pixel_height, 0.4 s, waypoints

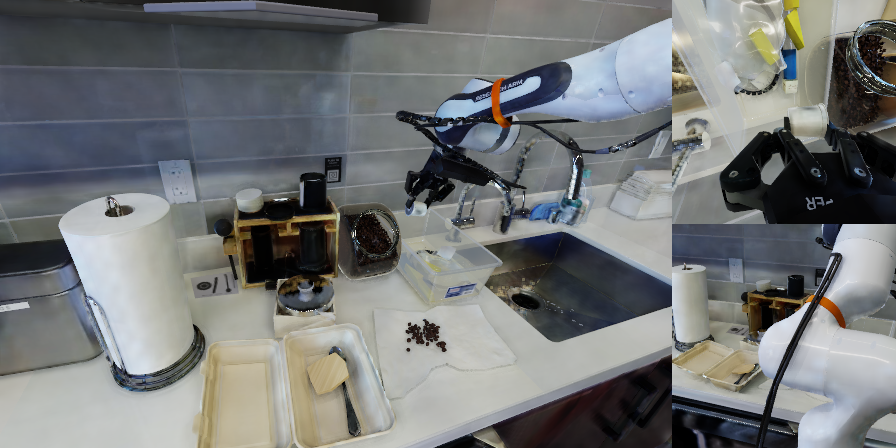R 237 369 833, -30 94 15, -95 -27 -18, 46. Camera 550, 1 46 89, 100 -3 0

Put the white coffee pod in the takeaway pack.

R424202199501502493462
